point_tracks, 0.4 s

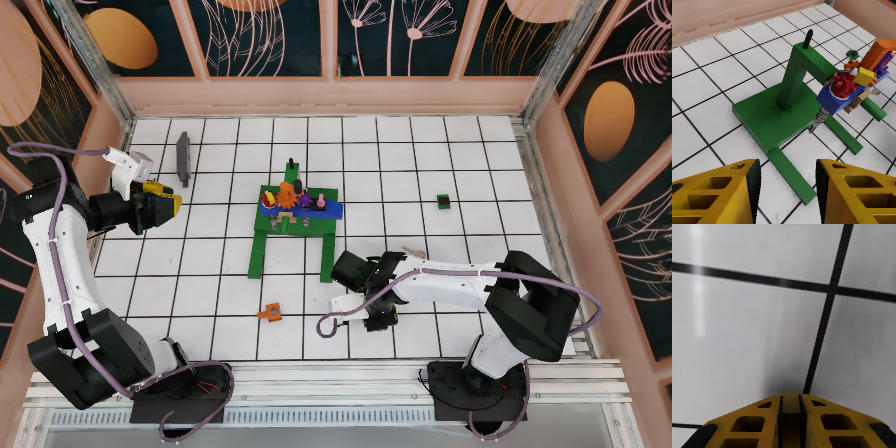R 83 201 966, -2 46 89, -17 -88 45, 9. L -304 -50 813, 69 -24 68, 70 46 -54, 29. Camera 967, 1 -49 -87
0: (380.0, 298.8, 0.859)
1: (375.3, 322.0, 0.959)
2: (372.4, 309.0, 0.972)
10: (103.6, 211.2, 0.731)
11: (178.4, 202.6, 0.800)
12: (165.4, 191.3, 0.826)

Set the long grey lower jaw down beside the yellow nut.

0: (381.4, 301.2, 0.862)
1: (376.6, 323.4, 0.962)
2: (374.6, 314.6, 0.972)
10: (103.6, 211.1, 0.731)
11: (178.5, 202.6, 0.799)
12: (165.3, 191.1, 0.826)
